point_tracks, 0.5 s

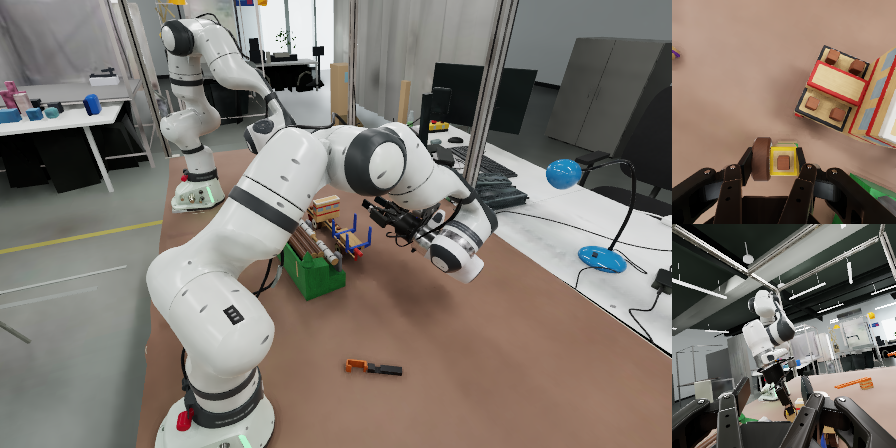R 108 -68 1005, -72 -56 41, 62 -25 75, 64. L -168 -55 1273, 17 70 69, 79 32 -52, 51. Camera 716, 0 -85 -53
0: (403.9, 223.6, 0.956)
1: (364.1, 204.2, 0.974)
2: (379.1, 198.5, 1.036)
10: (283.2, 185.0, 1.190)
11: (298.9, 212.4, 1.255)
12: (285.3, 206.8, 1.291)

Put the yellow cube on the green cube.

0: (403.9, 223.5, 0.956)
1: (364.1, 204.1, 0.974)
2: (379.1, 198.5, 1.036)
10: (283.7, 185.2, 1.186)
11: (295.5, 211.0, 1.261)
12: (289.6, 208.6, 1.278)
